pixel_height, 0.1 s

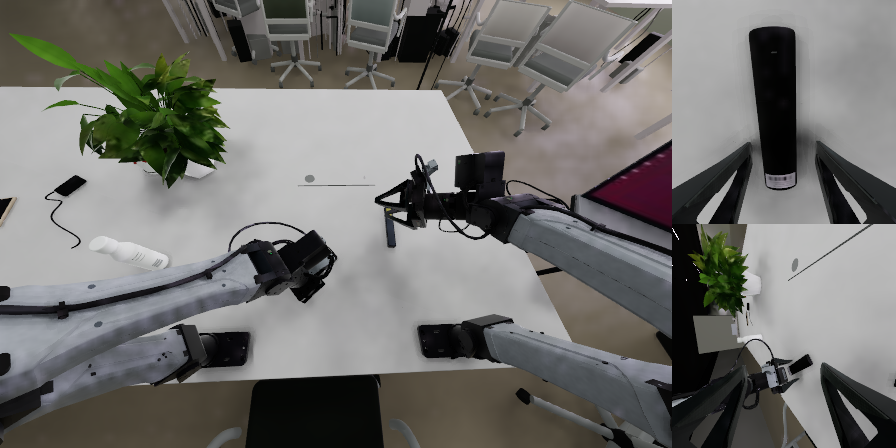R 130 395 239, -85 47 26, 49 87 2, 79. L -67 544 99, 16 98 12, 66 -2 -75, 66. Camera 564, 2 90 44, 100 -2 0

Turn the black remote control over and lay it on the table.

R386207168500500500499 L307277018502498502499
